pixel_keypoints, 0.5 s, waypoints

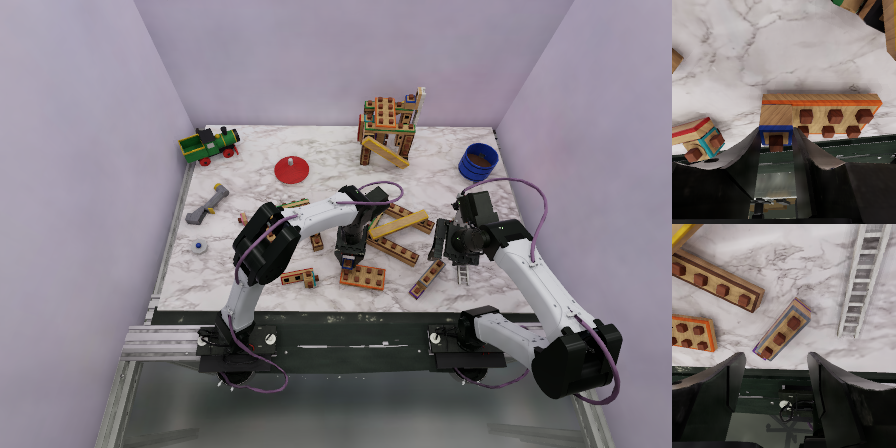R 288 88 895, -14 13 98, 98 19 12, 67. L 35 106 955, -1 50 87, 99 15 -7, 31. Camera 939, 2 -48 -87

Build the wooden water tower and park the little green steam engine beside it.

R626502440572536377588499445 L494518361520542367514535376
